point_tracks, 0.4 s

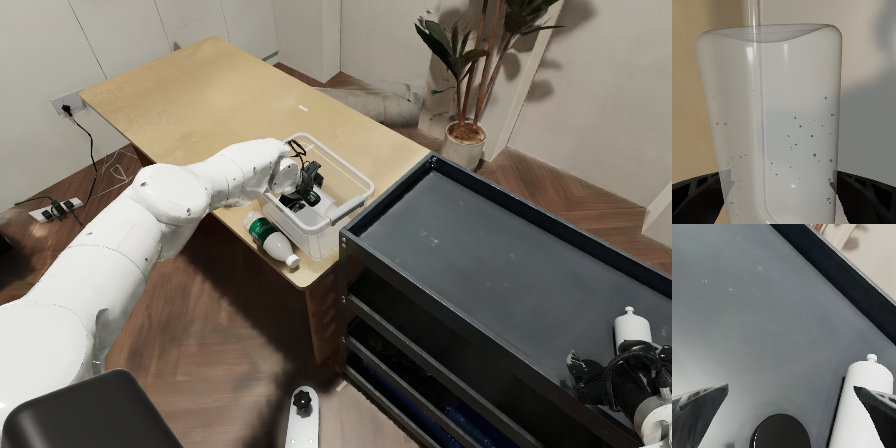R 421 205 640, 15 -20 97, 94 -28 -21, 74. L -69 -77 1085, 26 20 95, -64 77 2, 56. Camera 816, -1 -64 -77
0: (650.8, 403.1, 0.524)
1: (573.6, 361.4, 0.650)
2: (638.5, 348.5, 0.630)
10: (293.6, 181.5, 0.972)
11: (300.6, 205.8, 1.086)
12: (319.0, 183.8, 1.085)

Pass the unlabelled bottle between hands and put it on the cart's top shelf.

0: (651.0, 402.9, 0.524)
1: (573.6, 361.4, 0.650)
2: (638.8, 348.5, 0.630)
10: (292.4, 172.3, 0.949)
11: (301.3, 196.0, 1.064)
12: (316.8, 177.5, 1.062)
